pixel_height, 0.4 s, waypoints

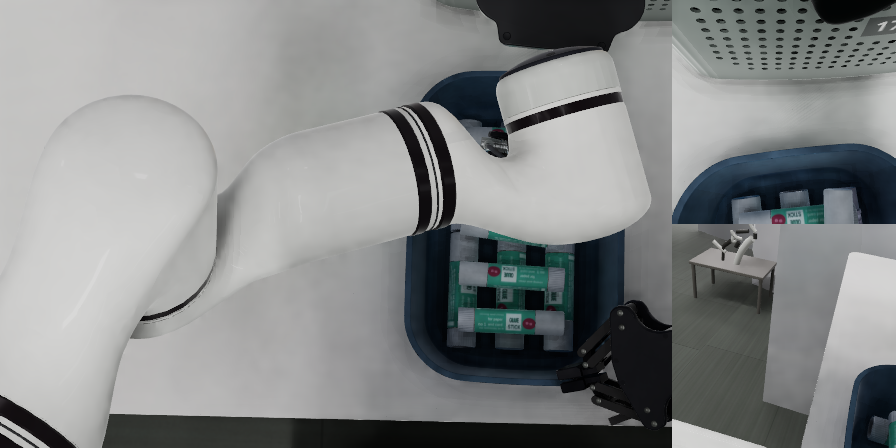R 80 840 33, -81 57 -14, -27 -14 95, 3. L 64 843 198, 4 98 18, 98 0 -17, 18. Camera 903, -11 98 18, 99 12 0

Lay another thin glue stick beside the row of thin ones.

R574377064500500500497 L549152093500500500482
